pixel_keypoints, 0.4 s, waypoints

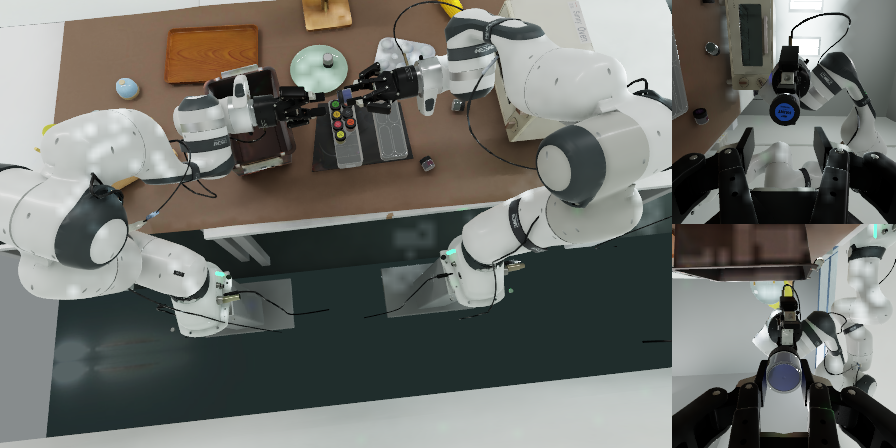R 35 -317 962, -98 21 4, 19 94 -29, 33. L -35 -293 959, 99 -13 3, -1 -29 -96, 57. Camera 1086, -1 -28 -96

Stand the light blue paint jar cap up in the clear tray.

R553300515505308502506318512 L439331507486303505488332512
